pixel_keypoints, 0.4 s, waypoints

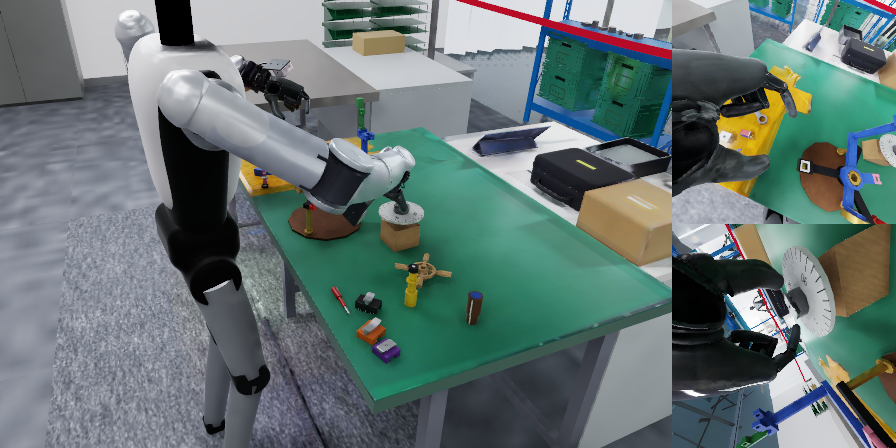R 156 -57 1374, 61 55 58, -34 -48 81, 50, tips 79 126 74, 42 144 147, 26 99 68, 2 107 72, -20 113 68. L -119 -326 1575, 30 93 -20, -95 28 -14, 61, tips 59 -113 105, 3 -148 153, -8 -97 68, -29 -99 69, -49 -97 67. Camera 768, 0 -86 -51

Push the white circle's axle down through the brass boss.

R538433511570482513559466508t500500500i500499500m500500500r500500500 L448280500445340500474327500t500500500i500501500
